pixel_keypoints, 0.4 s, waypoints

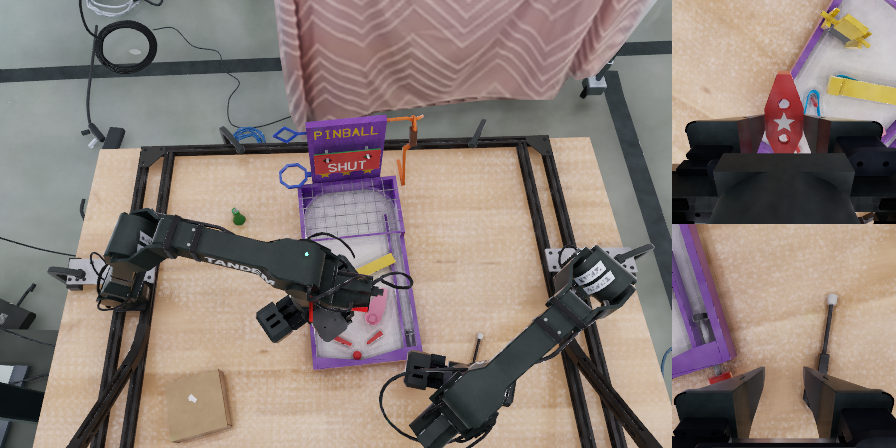R 221 272 915, 9 6 99, 98 17 -10, 35. L -47 152 903, 1 36 93, 81 -55 21, 36. Camera 997, -2 -43 -90

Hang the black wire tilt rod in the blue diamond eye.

R647761497626723498650737495 L501600532512610527491633529
